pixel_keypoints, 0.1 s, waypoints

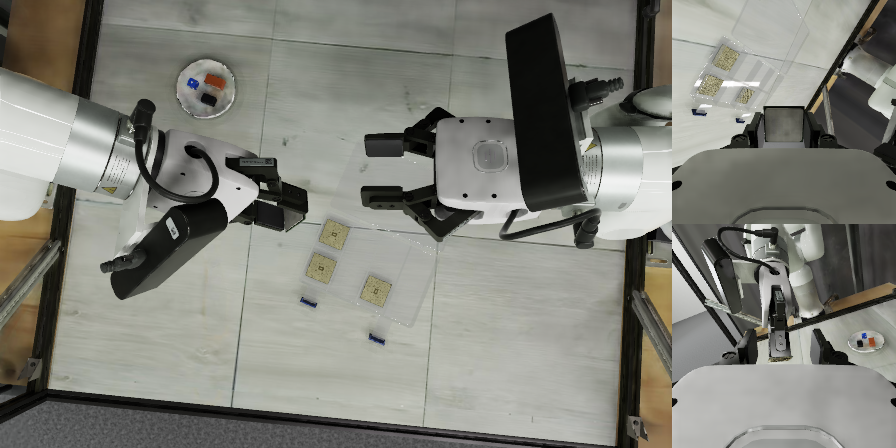R 37 -54 435, -99 -2 16, 9 -90 42, 53. L -59 -18 511, 76 24 60, 64 -41 -65, 40. Camera 708, 0 -7 -100

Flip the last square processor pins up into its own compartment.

R673390478546431445548339466 L357408481473434460454467455
